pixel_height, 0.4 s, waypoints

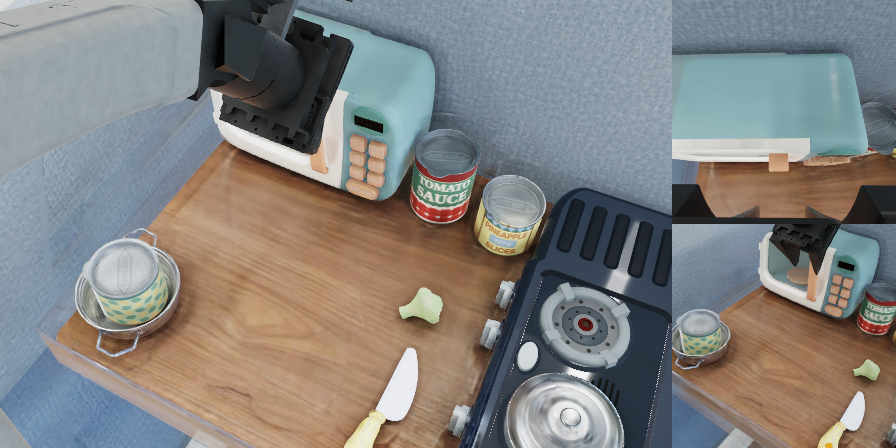R -40 491 460, 30 77 57, 88 0 -47, 40. Camera 623, 0 81 59, 100 0 0

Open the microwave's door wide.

R310128109500500500494
